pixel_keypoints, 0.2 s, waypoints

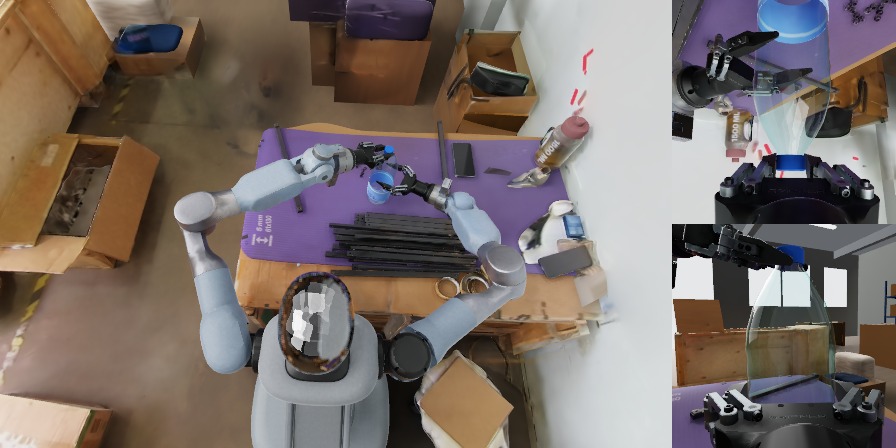R 169 -187 1292, -89 -42 20, 46 -79 41, 87. L 178 -242 1181, 79 -25 56, -52 -77 38, 31. Camera 1234, 2 -45 -89

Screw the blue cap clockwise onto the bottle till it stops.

R576443500542434507550414493 L523392506551388496553395505
